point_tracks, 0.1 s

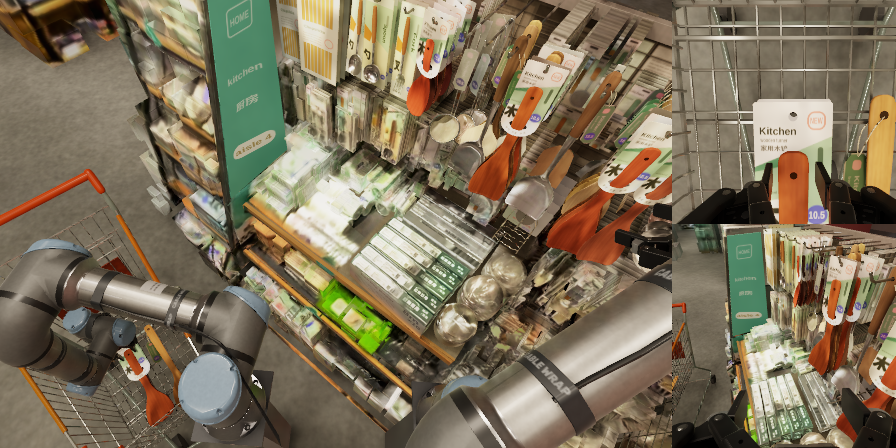R 442 -4 566, -44 -32 84, 86 -42 29, 88. L -753 468 1384, 6 60 80, 74 -57 37, 43. Camera 1884, 1 -55 -84
0: (743.2, 252.0, 0.466)
1: (611.3, 237.2, 0.551)
2: (657.1, 206.5, 0.582)
10: (110.1, 341.7, 1.288)
11: (135.7, 347.5, 1.396)
12: (119.3, 359.7, 1.372)

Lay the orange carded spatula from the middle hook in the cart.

0: (743.3, 251.9, 0.466)
1: (611.4, 237.1, 0.551)
2: (657.2, 206.4, 0.582)
10: (95.3, 334.3, 1.228)
11: (123.2, 340.6, 1.336)
12: (105.6, 353.3, 1.312)
